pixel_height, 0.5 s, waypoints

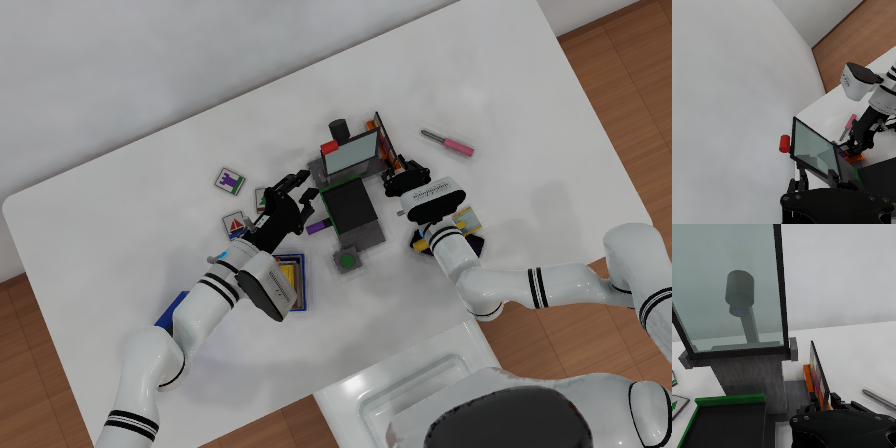R 119 1021 234, -33 57 75, 92 2 39, 22. L -41 828 155, 53 39 76, 36 70 -61, 30. Camera 1087, 1 99 12, 100 -1 0

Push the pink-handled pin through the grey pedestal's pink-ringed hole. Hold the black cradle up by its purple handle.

R423168076487490499501 L307218189494475511501
